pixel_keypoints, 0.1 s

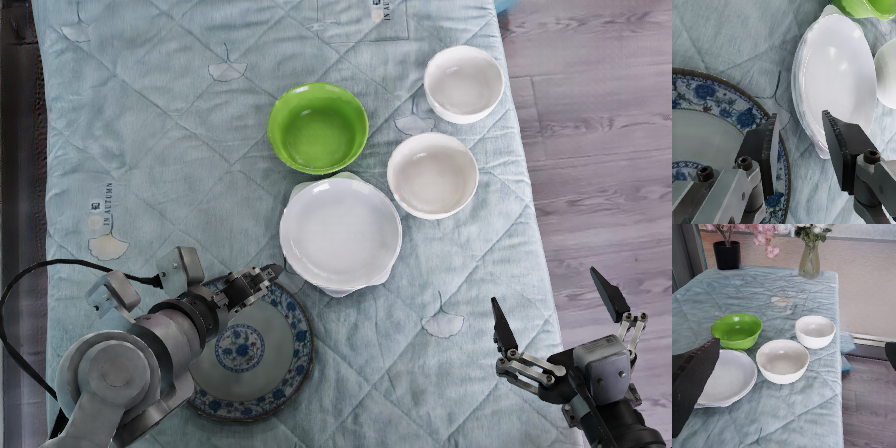R 198 57 989, -28 -78 56, 95 -29 9, 100. L -80 63 1200, 46 -26 85, 67 -52 -52, 28. Camera 1208, 0 -35 -94

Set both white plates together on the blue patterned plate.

L381597510452539509422571510
